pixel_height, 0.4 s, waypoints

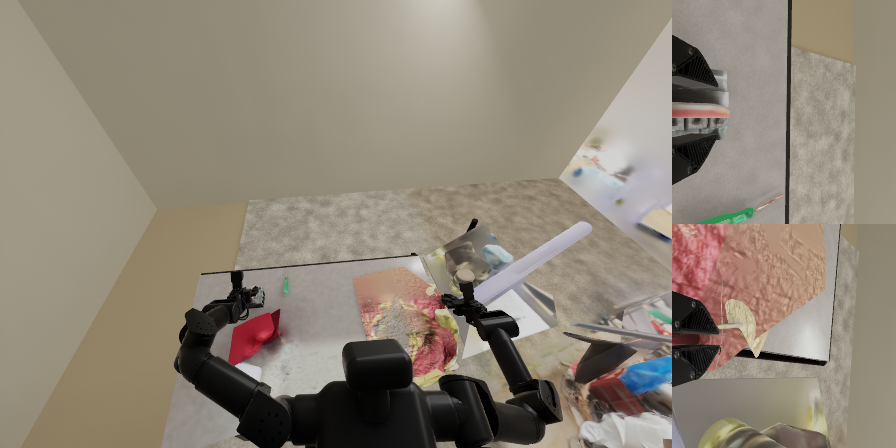R 521 1187 663, -19 67 72, 97 1 25, 9. L -451 1169 704, -7 71 70, 100 0 10, 43. Camera 1276, -1 71 71, 100 1 0

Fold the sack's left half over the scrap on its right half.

R445297091500500500491 L250289108500500500501
